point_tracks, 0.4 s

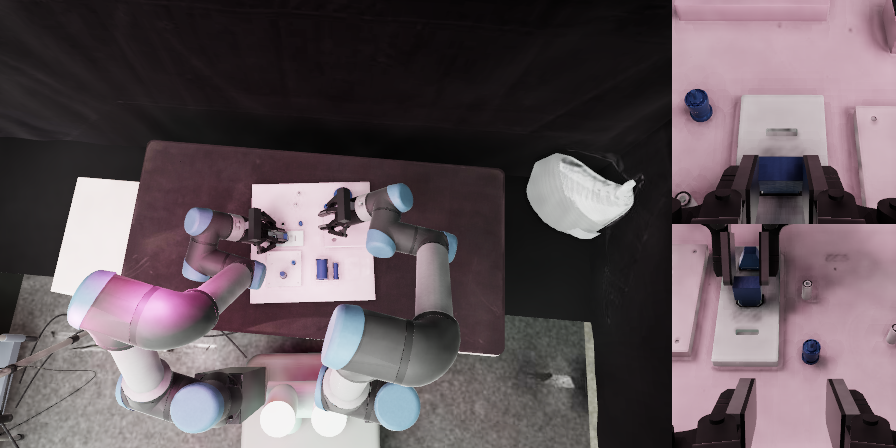R -36 -11 1395, -72 20 67, -3 -96 26, 31. L -172 38 1436, 70 16 70, 3 97 -26, 19. Camera 1445, 1 -26 -97
0: (353.7, 211.5, 1.315)
1: (324.3, 228.6, 1.388)
2: (323.9, 212.3, 1.401)
10: (248.0, 230.3, 1.352)
11: (280.3, 242.4, 1.431)
12: (280.2, 230.1, 1.441)

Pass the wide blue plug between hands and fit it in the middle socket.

0: (353.8, 211.4, 1.315)
1: (324.4, 228.5, 1.388)
2: (323.9, 212.2, 1.402)
10: (248.4, 230.4, 1.356)
11: (280.4, 244.8, 1.433)
12: (280.4, 228.3, 1.447)
